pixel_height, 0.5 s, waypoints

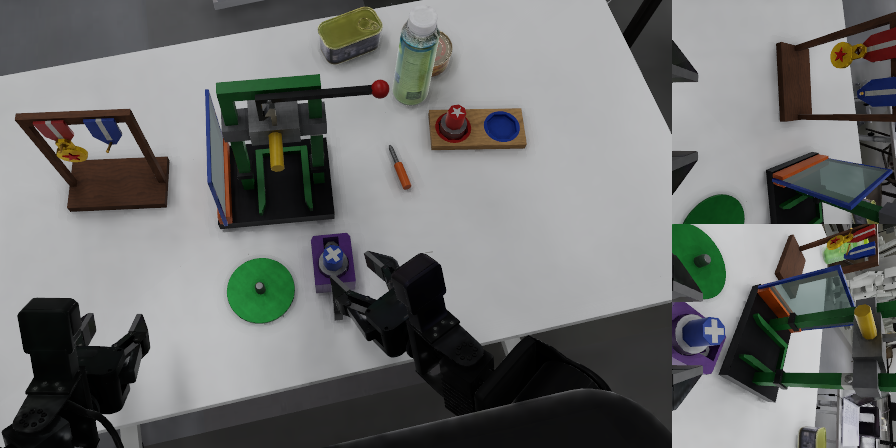R 25 812 276, -57 43 70, 80 8 60, 49. L -268 783 199, 1 65 76, 100 0 -1, 53. Camera 900, 0 92 39, 100 0 0

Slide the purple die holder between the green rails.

R430270101489515490501 L150362168503497501501
